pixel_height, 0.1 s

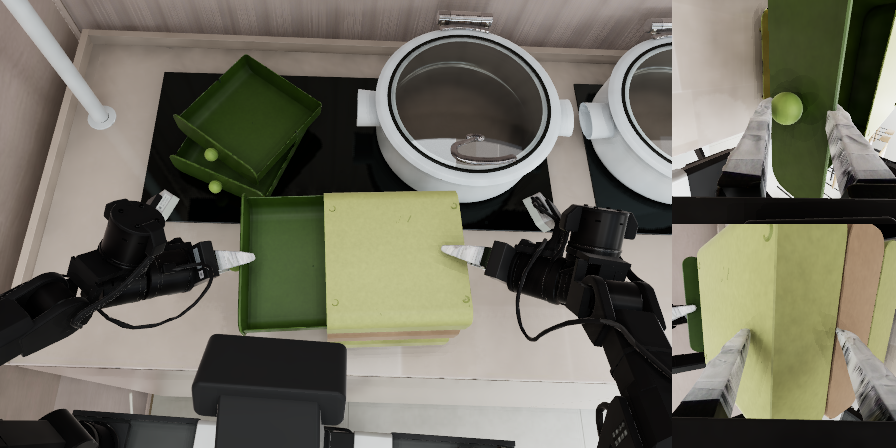R 191 680 225, -72 55 42, 63 78 4, 72. L -129 678 211, 68 65 34, 68 -73 3, 40. Camera 885, 2 93 37, 100 -2 0

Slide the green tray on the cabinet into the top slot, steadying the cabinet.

R460257199497500499501 L265261205499501501460
